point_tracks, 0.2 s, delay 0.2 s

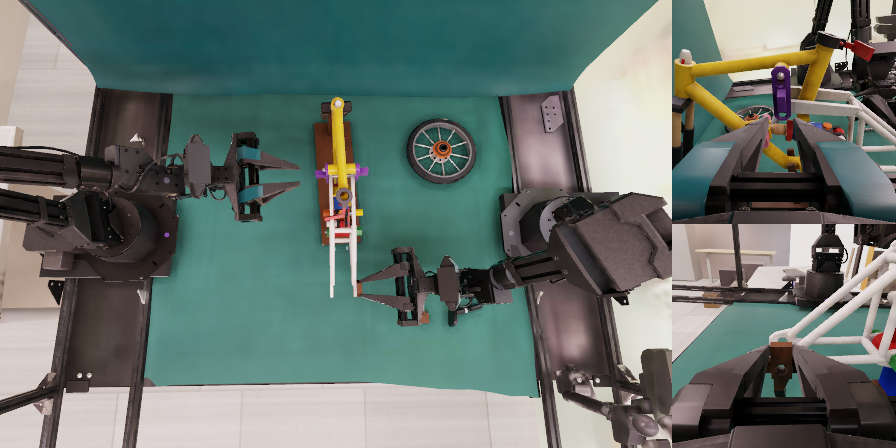R 58 126 675, -100 4 -5, -5 -98 18, 19. L -74 -84 598, 100 -6 0, 6 100 -8, 21. Camera 793, 2 -22 -97
0: (425.8, 285.1, 0.682)
1: (366.3, 298.3, 0.672)
2: (365.0, 278.0, 0.679)
10: (224.2, 179.5, 0.597)
11: (293.9, 187.2, 0.596)
12: (292.8, 164.1, 0.599)

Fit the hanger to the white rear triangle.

0: (425.0, 284.2, 0.688)
1: (365.8, 292.0, 0.679)
2: (365.1, 281.8, 0.683)
10: (224.2, 179.4, 0.597)
11: (293.9, 187.3, 0.596)
12: (292.8, 164.1, 0.599)
